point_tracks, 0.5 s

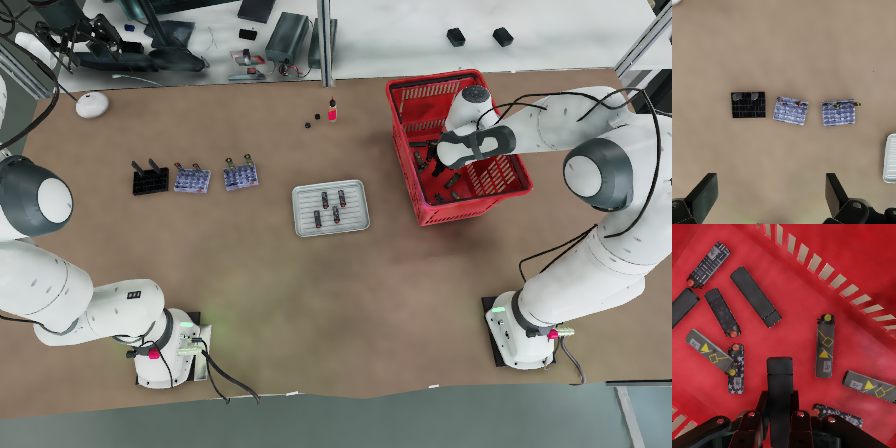R 358 -196 1254, 2 38 92, 77 58 -26, 21. L -563 -385 873, 2 41 91, 99 -15 4, 88. Camera 1166, -1 -41 -91
0: (450.3, 146.1, 1.144)
1: (436.0, 163.3, 1.260)
2: (446.1, 169.7, 1.249)
10: (63.4, 14.8, 0.764)
11: (121.7, 59.0, 0.875)
12: (75.6, 64.8, 0.871)

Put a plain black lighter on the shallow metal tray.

0: (452.9, 144.3, 1.120)
1: (440.3, 164.4, 1.232)
2: (445.4, 167.6, 1.227)
